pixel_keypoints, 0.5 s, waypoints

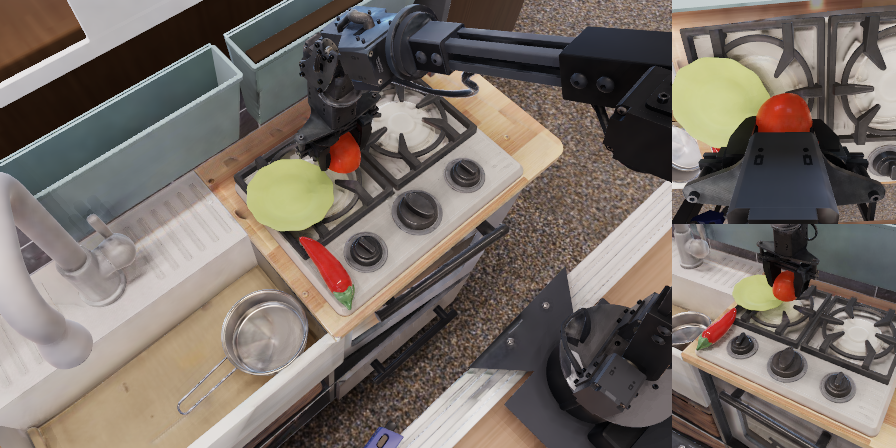R 2 -82 572, -3 43 90, 81 -52 27, 41. Camera 550, 1 -45 -89

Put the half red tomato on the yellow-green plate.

R454318500442444502481408498
